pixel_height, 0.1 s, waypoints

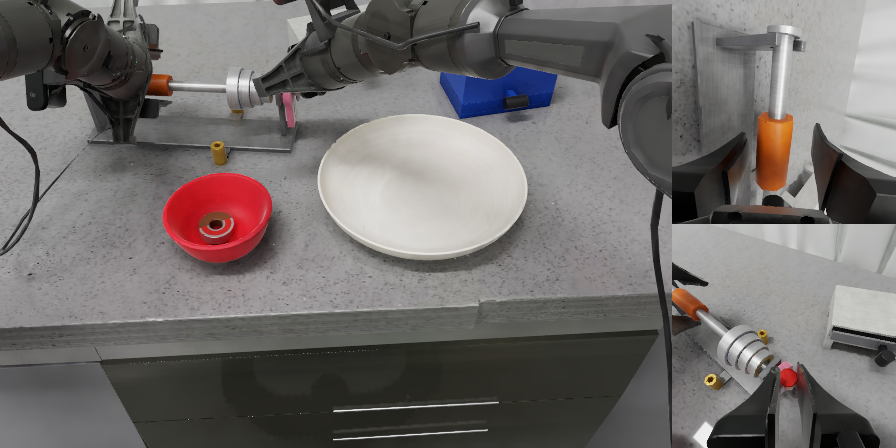R -49 376 599, -47 57 67, 82 0 57, 14. L -228 405 628, 4 69 72, 3 -72 69, 54. Camera 480, -2 72 69, 100 2 0

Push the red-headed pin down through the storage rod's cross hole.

R300070104499502499486 L149085071499502504501
